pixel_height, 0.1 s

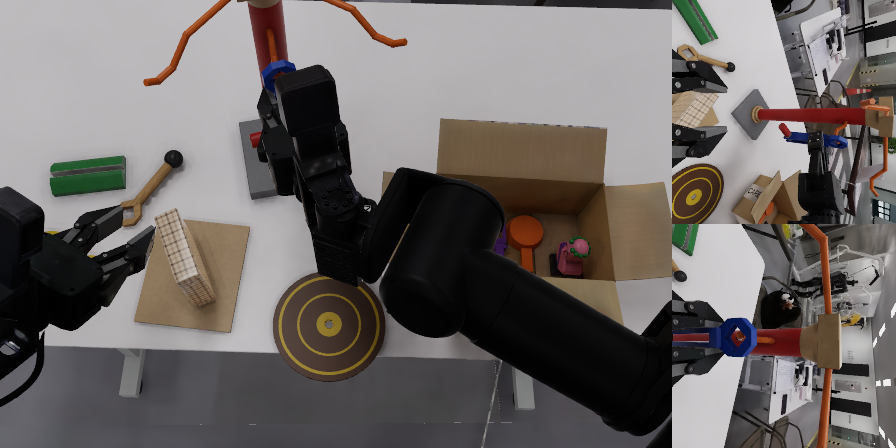R -59 604 420, -31 31 90, 95 0 32, 19. L -222 640 275, 45 50 74, 85 0 -53, 37. Camera 861, 0 91 40, 100 0 0

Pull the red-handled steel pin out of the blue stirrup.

R284105264501500500481 L128231221500500500499
